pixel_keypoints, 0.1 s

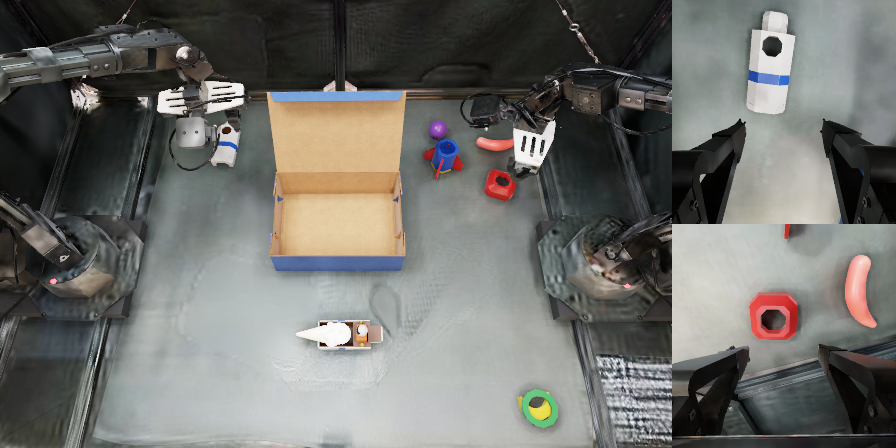R 351 -118 878, 3 43 90, 33 -85 40, 60. L -226 -183 891, 6 40 91, 100 -9 -2, 59. Camera 828, -2 -43 -90

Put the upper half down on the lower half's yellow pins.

R705349500678436498685382501 L366290536405351530363354531
